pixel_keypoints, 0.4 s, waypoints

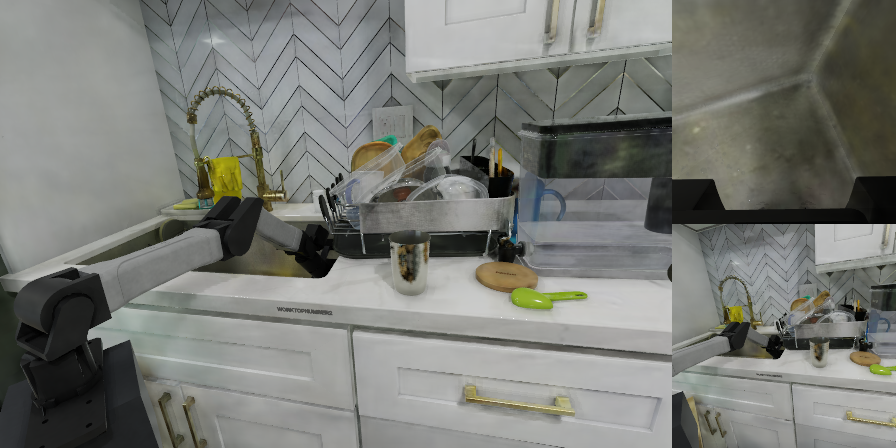R -8 229 987, 49 58 64, 80 0 -61, 33. Camera 543, -8 -95 -32

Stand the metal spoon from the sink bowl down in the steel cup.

R476586499490612502505617496
